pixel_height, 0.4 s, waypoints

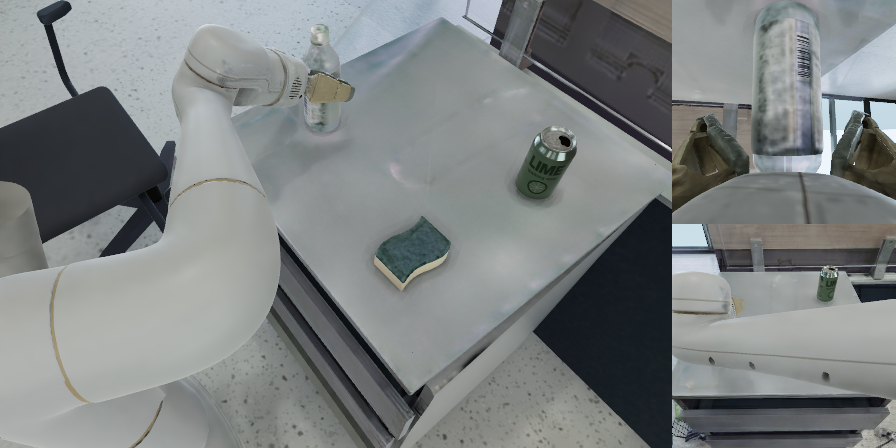R -28 560 680, 49 57 66, -81 0 59, 111. Camera 669, 0 83 56, 100 0 0

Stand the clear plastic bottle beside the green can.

R325079098500500500489
